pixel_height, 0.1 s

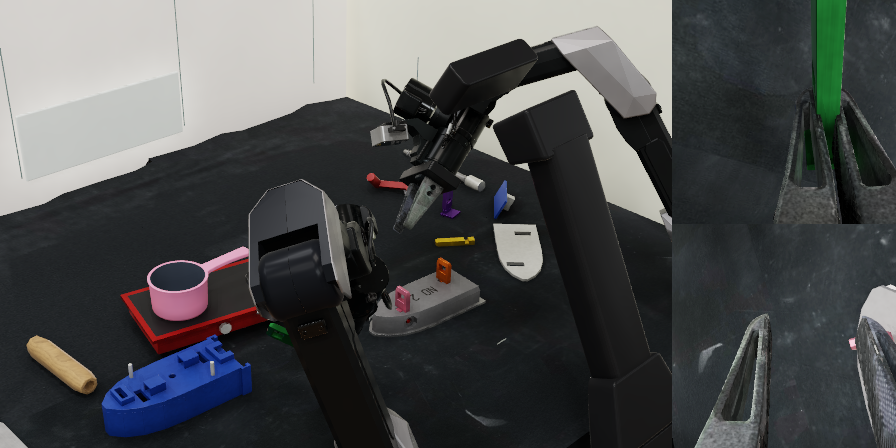R 98 677 1218, -50 61 -62, -31 54 78, 39. L -16 765 1037, -25 87 42, 33 -33 88, 8. Camera 843, 0 49 87, 100 0 0

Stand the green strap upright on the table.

R406222165500500500501 L345338080507508506492
